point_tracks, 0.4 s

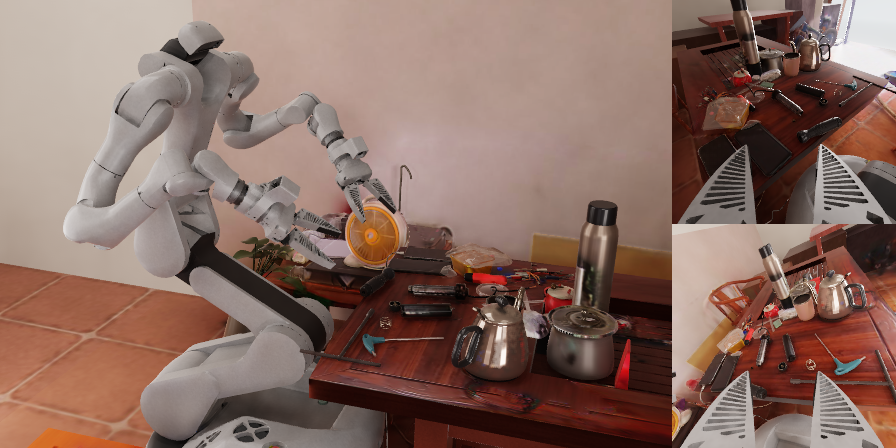R -10 54 1727, 81 49 32, -13 68 -72, 90. L 113 -29 2068, 46 81 -37, -83 24 -51, 94. Camera 827, 0 -94 -34
0: (287.7, 221.6, 1.688)
1: (334.8, 230.9, 1.766)
2: (328.3, 265.1, 1.687)
10: (357.1, 178.6, 2.112)
11: (360.8, 218.4, 2.039)
12: (394.4, 208.7, 2.097)

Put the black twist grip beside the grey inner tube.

0: (309.0, 225.3, 1.677)
1: (348.6, 233.1, 1.770)
2: (343.9, 269.1, 1.712)
10: (369.3, 183.2, 2.089)
11: (364.2, 227.1, 2.039)
12: (400.6, 218.8, 2.064)
